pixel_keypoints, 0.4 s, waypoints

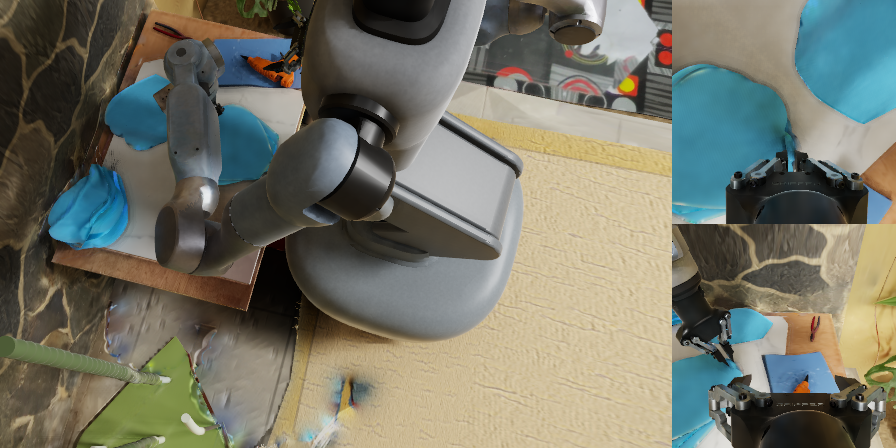R -152 -390 1387, -81 4 58, 17 -94 30, 103. L -284 -259 1447, -5 11 99, -55 -83 6, 10. Camera 1690, 0 -28 -96

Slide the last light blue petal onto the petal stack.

L364304485368318486379342485
